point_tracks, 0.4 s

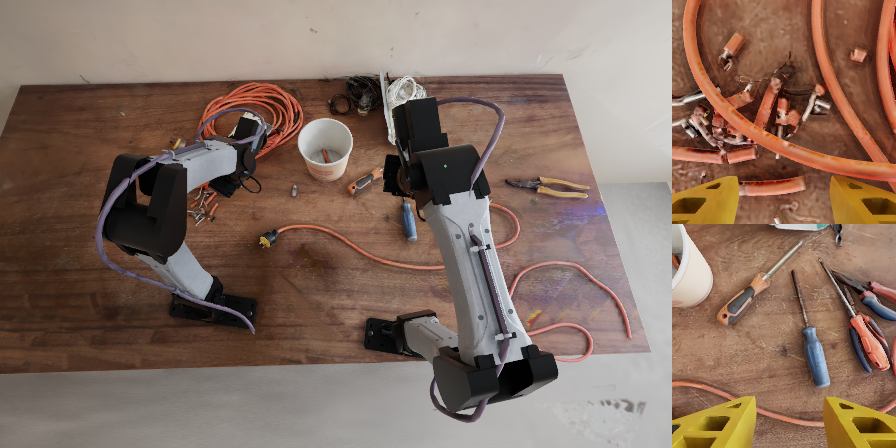R 136 -86 643, 8 -11 99, 99 14 -6, 33. L -291 -122 890, -49 3 87, 43 -86 27, 45. Camera 826, 0 -35 -94
0: (417.4, 176.9, 0.524)
1: (393.4, 177.0, 0.645)
2: (421.2, 180.6, 0.641)
10: (236.2, 169.9, 0.785)
11: (232.0, 167.6, 0.898)
12: (219.1, 187.9, 0.881)

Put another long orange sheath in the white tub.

0: (417.5, 176.9, 0.524)
1: (393.1, 177.0, 0.645)
2: (421.5, 180.7, 0.641)
10: (237.6, 173.6, 0.802)
11: (233.5, 172.8, 0.917)
12: (220.0, 192.3, 0.896)
